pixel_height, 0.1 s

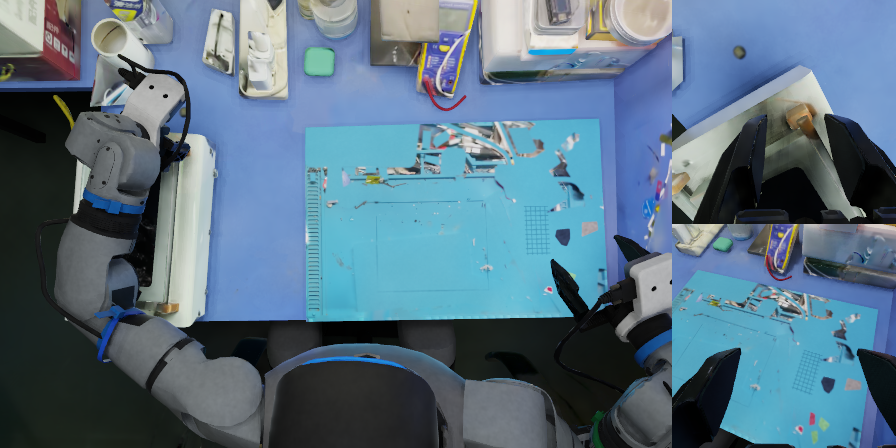R 283 652 14, -32 57 76, 94 7 35, 82. L -251 712 172, 13 97 22, 84 1 -54, 39. Camera 847, -4 100 8, 100 4 0

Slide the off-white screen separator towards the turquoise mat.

R589255195 L178145118500501498496
